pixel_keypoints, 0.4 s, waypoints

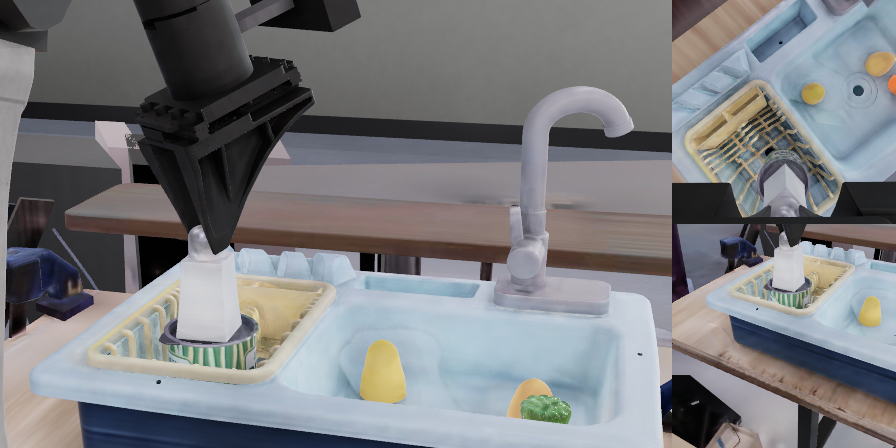R -88 5 685, 29 85 44, 60 20 -77, 21. Camera 356, 0 -96 -28

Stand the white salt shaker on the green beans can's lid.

R305271498365507489379517513
